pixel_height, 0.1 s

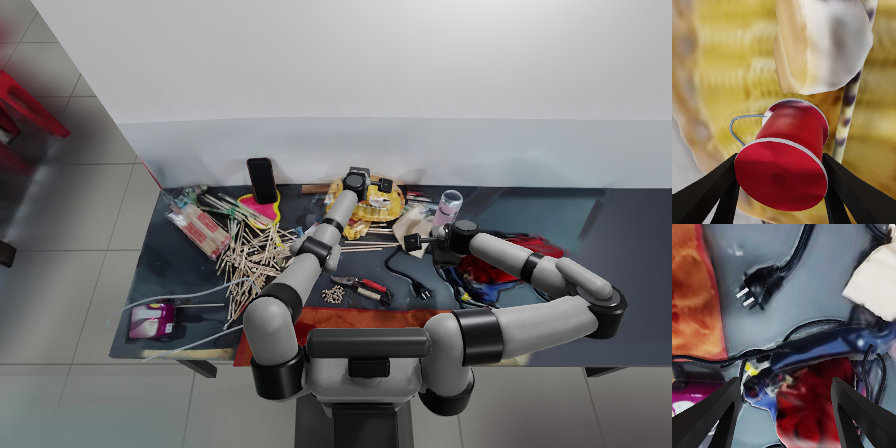R 269 1042 486, 0 100 0, 1 0 100, 58. L 52 1144 786, 5 95 31, -15 31 -94, 49. Camera 1221, -2 87 50, 100 2 0

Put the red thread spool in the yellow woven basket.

R439257179500500500501 L359191078503487498489
